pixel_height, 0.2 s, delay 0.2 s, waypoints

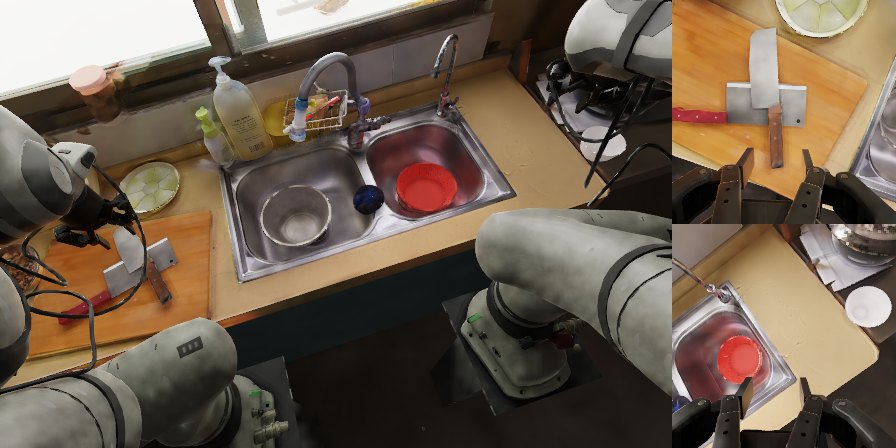R 408 549 575, -4 94 33, 93 15 -32, 51. L -517 631 364, -5 100 5, 83 1 56, 52. Camera 831, -8 86 50, 100 9 0

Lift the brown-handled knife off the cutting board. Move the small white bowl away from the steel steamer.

R582111257498512504496 L124247152494495495501
